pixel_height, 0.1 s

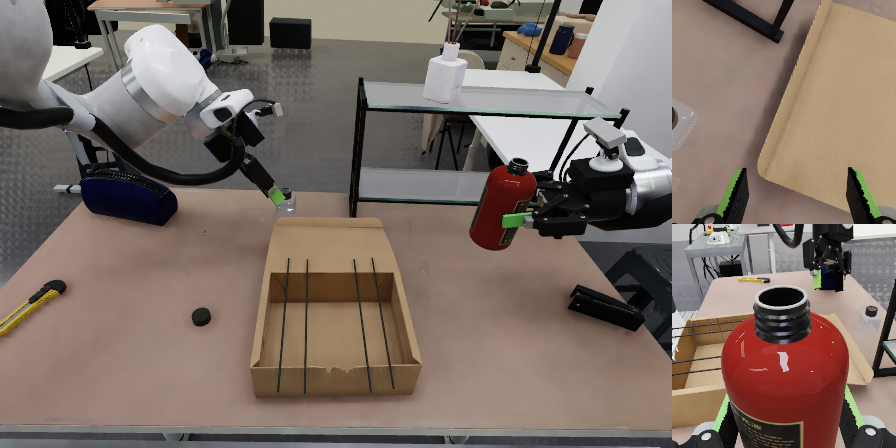R 279 334 476, -97 24 8, 9 0 100, 70. L -108 424 615, 58 81 -7, 38 -35 -85, 72. Camera 554, 3 62 78, 100 -4 0

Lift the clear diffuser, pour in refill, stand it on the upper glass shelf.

R500207221500500500460 L265191108520516479499
